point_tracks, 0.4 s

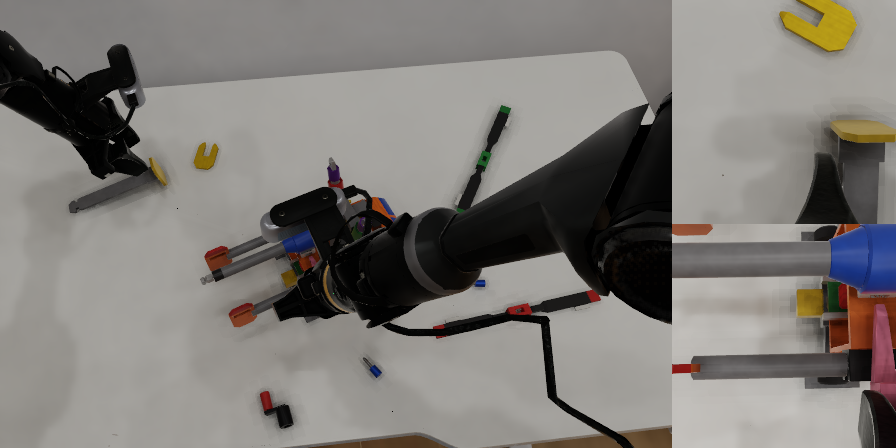R -9 71 681, -19 15 97, 90 -37 23, 10. L -275 -97 808, 39 33 86, 36 80 -47, 44. Camera 718, 0 -51 -86
0: (350.6, 280.5, 0.564)
1: (316.5, 291.7, 0.677)
2: (340.2, 281.5, 0.684)
10: (62.6, 108.8, 0.705)
11: (137.2, 170.6, 0.793)
12: (127.5, 135.1, 0.823)

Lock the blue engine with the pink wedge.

0: (349.7, 278.3, 0.566)
1: (319.7, 288.4, 0.680)
2: (335.6, 281.6, 0.685)
10: (62.7, 108.6, 0.705)
11: (137.2, 170.7, 0.793)
12: (127.5, 134.9, 0.823)
